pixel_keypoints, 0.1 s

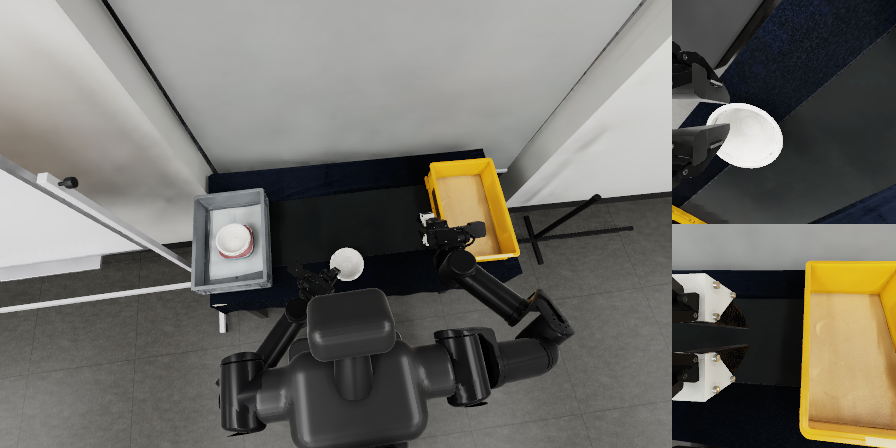R 317 5 1365, -5 -13 99, 14 98 13, 26. L -2 203 1404, 29 -3 96, 52 -83 -18, 26. Camera 1477, -2 -35 -94

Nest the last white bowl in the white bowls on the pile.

R594509500583491499585513501 L491586521505570519496587520
